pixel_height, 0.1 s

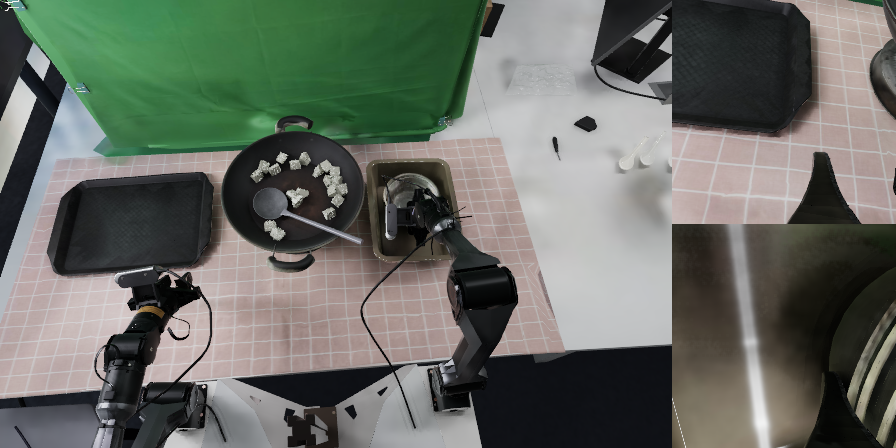R 202 972 518, 0 92 40, -3 -40 92, 37. L -349 836 303, -1 61 79, 98 -14 12, 40. Camera 1026, -1 89 46, 100 1 0

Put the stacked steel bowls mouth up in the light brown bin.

R416222080498501501501 L177279190500500500501
